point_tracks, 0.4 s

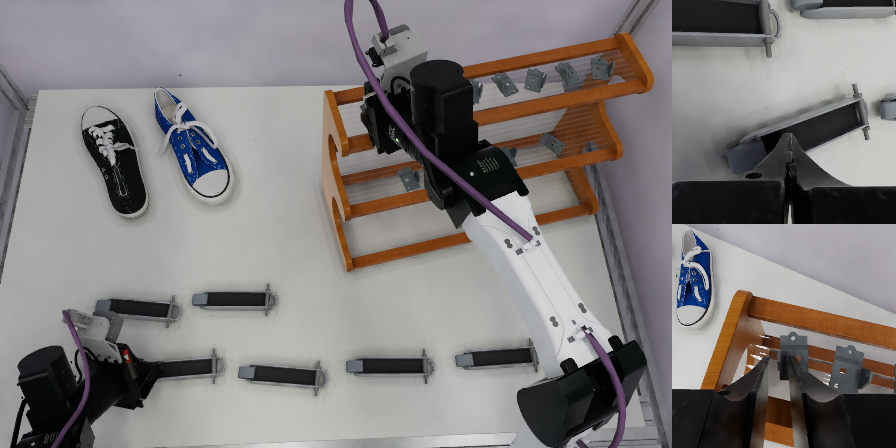R 50 -159 831, -45 -56 70, 88 -42 23, 17. L -291 232 949, 41 -39 83, 90 1 -44, 0. Camera 1003, 4 -42 -91
0: (417.2, 152.0, 0.747)
1: (359.7, 116.9, 0.827)
2: (382.5, 107.1, 0.836)
10: (101.6, 415.6, 0.850)
11: (161.2, 367.6, 0.945)
12: (151.8, 366.2, 0.954)

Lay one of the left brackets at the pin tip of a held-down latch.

0: (418.0, 152.3, 0.745)
1: (360.5, 116.7, 0.824)
2: (382.9, 107.1, 0.833)
10: (102.2, 418.6, 0.853)
11: (161.1, 371.8, 0.950)
12: (151.7, 370.6, 0.958)
